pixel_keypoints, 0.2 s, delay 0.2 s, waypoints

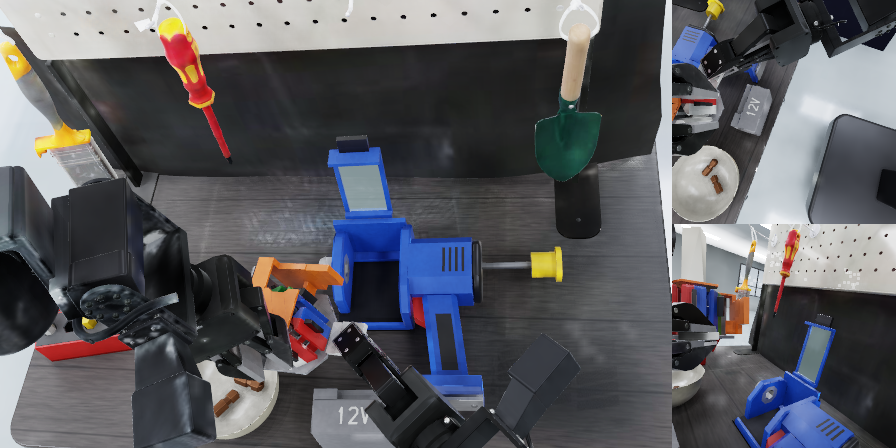R 18 112 751, -53 -54 65, 45 48 76, 7. L -61 116 702, 45 48 75, -87 43 24, 22. Camera 856, -19 -51 -84

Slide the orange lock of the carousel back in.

R597814500515672504524684496 L364569496427676492460638502
